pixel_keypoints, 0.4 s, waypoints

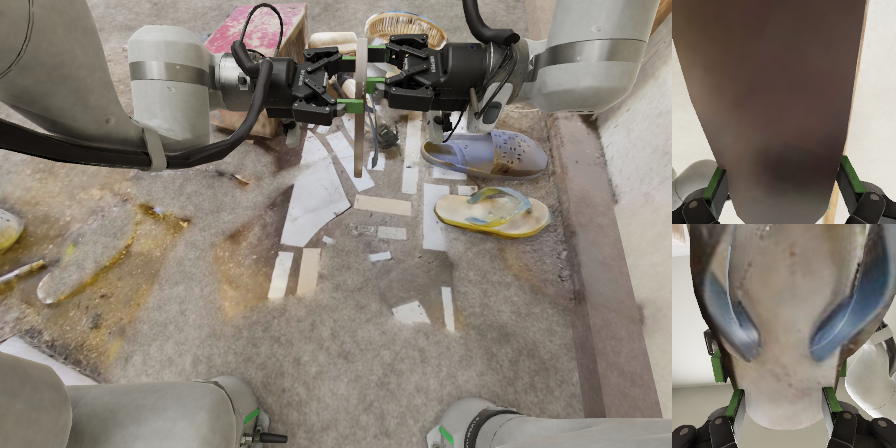R 40 -231 488, -100 -6 6, -8 88 -47, 67. L 47 -218 514, 100 5 -8, 8 -88 47, 91. Camera 700, -4 -44 -90

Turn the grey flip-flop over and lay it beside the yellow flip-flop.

R614271500533252483531283522 L453292502529261504526332503
